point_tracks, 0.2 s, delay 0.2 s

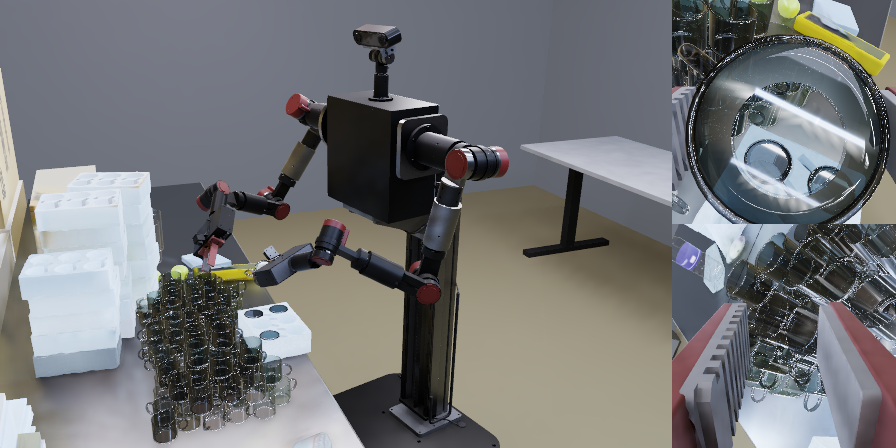R -334 107 1775, 0 72 -70, -60 56 57, 22. L -188 120 1793, -54 14 83, 71 -45 54, 54. Base. Camera 964, 0 -94 -34
0: (214.3, 231.5, 1.859)
1: (212.4, 260.5, 1.763)
2: (204.6, 268.8, 1.787)
10: (286.9, 264.9, 1.693)
11: (275.8, 262.4, 1.813)
12: (254.4, 276.1, 1.773)
base: (0.000, 0.000, 0.000)

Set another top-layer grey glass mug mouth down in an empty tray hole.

0: (215.0, 233.3, 1.838)
1: (212.6, 267.3, 1.753)
2: (204.0, 273.6, 1.779)
10: (288.1, 261.7, 1.710)
11: (278.9, 269.7, 1.827)
12: (259.6, 278.7, 1.790)
